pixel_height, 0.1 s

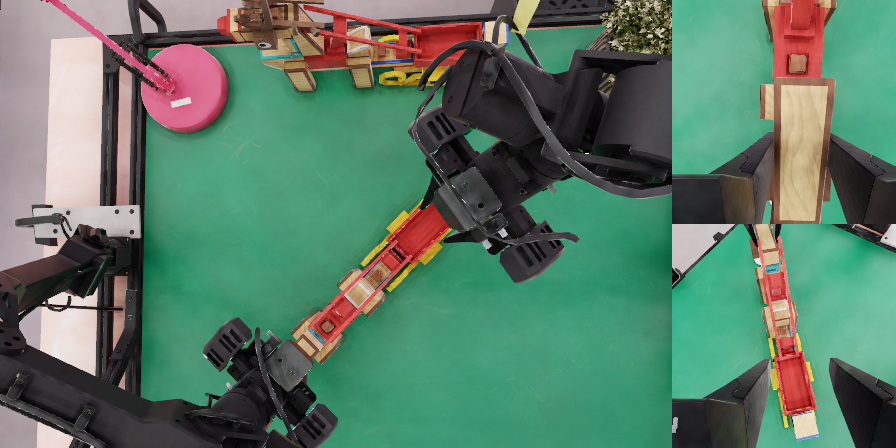R 39 546 31, -53 77 -36, -56 0 83, 38. L -150 671 -152, 19 96 20, 73 0 -69, 31. Camera 822, -13 99 5, 99 13 0

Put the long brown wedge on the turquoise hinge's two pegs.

R442219276500500500501 L291363150500500500488
